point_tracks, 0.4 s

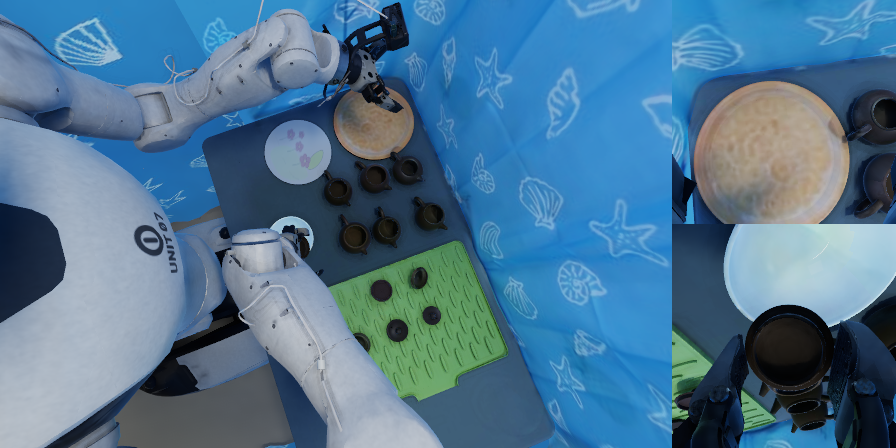R -86 53 731, 13 -3 99, -10 -99 -2, 52. L 122 -303 676, 80 -6 60, 21 96 -19, 120. Camera 821, 1 -18 -98
0: (283.9, 253.4, 0.612)
1: (300.5, 262.5, 0.732)
2: (297.3, 231.4, 0.731)
10: (349.3, 68.6, 0.604)
11: (401.2, 111.1, 0.662)
12: (385.1, 53.6, 0.689)

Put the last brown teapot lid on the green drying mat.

0: (306.5, 275.1, 0.603)
1: (316.4, 275.5, 0.722)
2: (315.5, 261.6, 0.724)
